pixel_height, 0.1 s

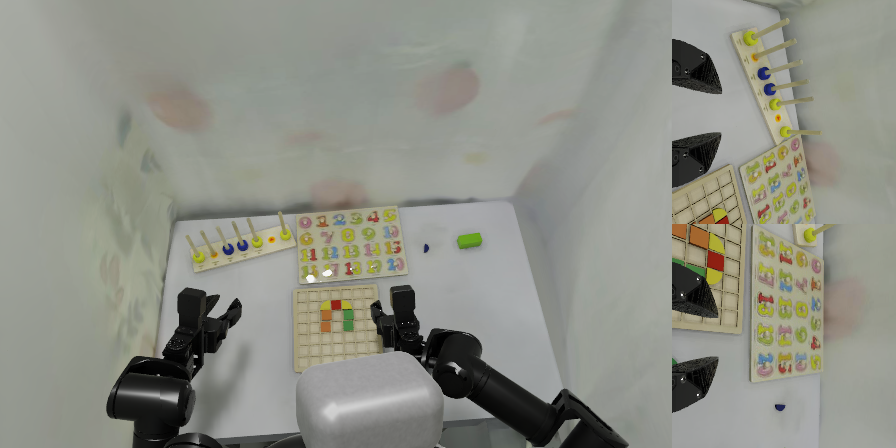R 113 1168 447, -9 68 73, 99 0 11, 39. L -271 1099 428, 17 61 77, 98 0 -21, 39. Camera 1287, -1 87 50, 100 1 0

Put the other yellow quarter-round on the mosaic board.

R413305144504499500501 L226300188500500500501
